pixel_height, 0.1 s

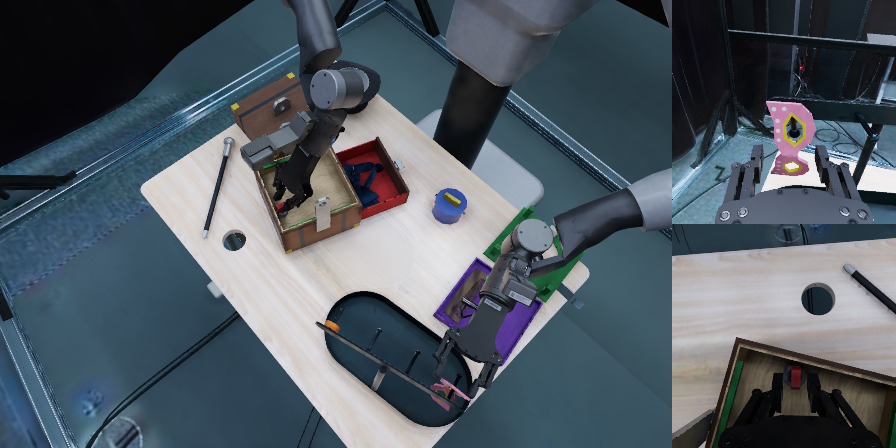R -102 778 437, -42 85 -32, -61 0 79, 23. L 184 720 94, -54 8 -84, -84 -1 54, 49. Camera 879, 0 90 45, 100 0 0

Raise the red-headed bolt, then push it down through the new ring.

R283202097500500500499 L456380160500500500501
